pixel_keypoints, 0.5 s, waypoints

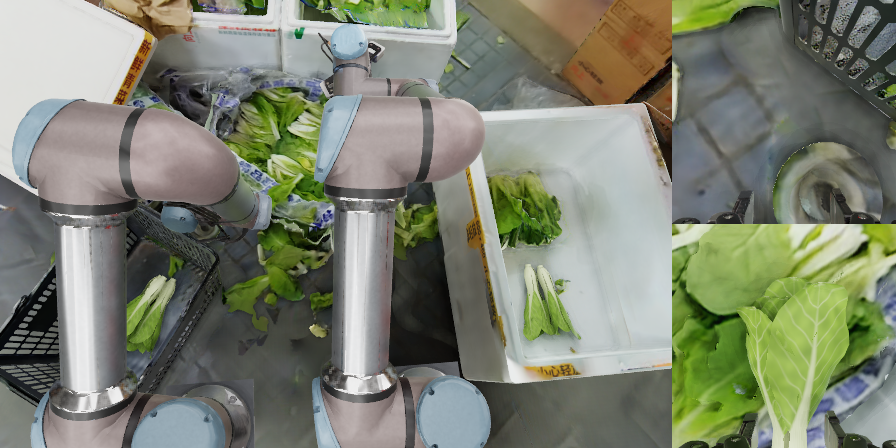R 70 -340 1280, 15 12 98, -45 -88 18, 50. L -329 -10 1273, -7 46 89, -99 9 -13, 57. Camera 1272, 5 -31 -95

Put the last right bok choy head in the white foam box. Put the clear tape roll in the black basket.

R522292524534336521521301522 L373471525368506523393502522
